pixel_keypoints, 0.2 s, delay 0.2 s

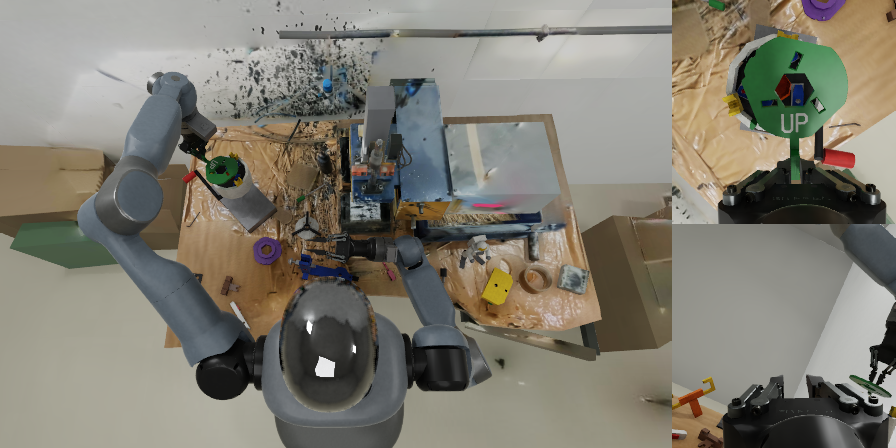R -78 61 1093, -99 -7 -14, 8 -99 -8, 24. L -410 -204 1157, -13 31 94, -56 76 -33, 10. Camera 1283, -1 -36 -93

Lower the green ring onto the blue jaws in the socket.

R514535500473545500474518500 L360368506366402507371395504
